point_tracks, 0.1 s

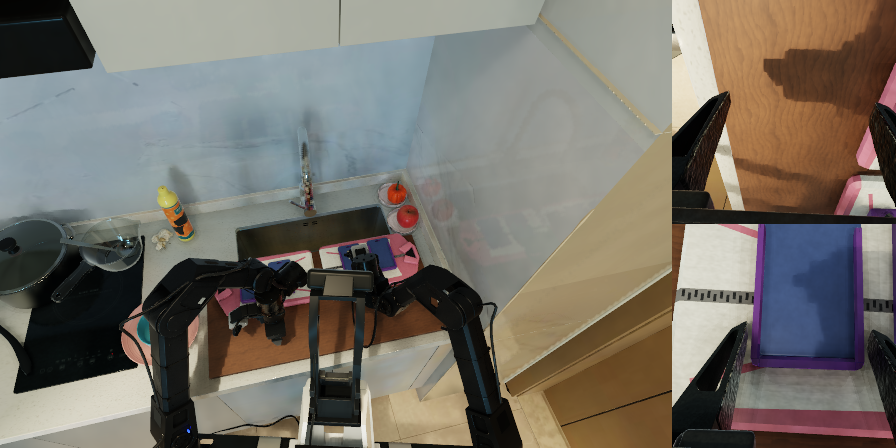R 60 140 1148, -17 -22 96, 98 -18 13, 69. L -149 262 1015, -1 58 81, -20 -80 57, 80. Camera 1071, 1 -57 -82
0: (366.6, 287.6, 1.033)
1: (341.7, 275.0, 1.142)
2: (371.3, 269.1, 1.154)
10: (272.6, 306.5, 0.918)
11: (275.9, 307.8, 1.044)
12: (280.7, 344.5, 0.987)

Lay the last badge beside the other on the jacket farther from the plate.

0: (366.4, 287.6, 1.033)
1: (339.9, 275.1, 1.141)
2: (372.2, 268.8, 1.154)
10: (272.6, 306.5, 0.918)
11: (275.9, 307.8, 1.044)
12: (280.7, 344.6, 0.987)
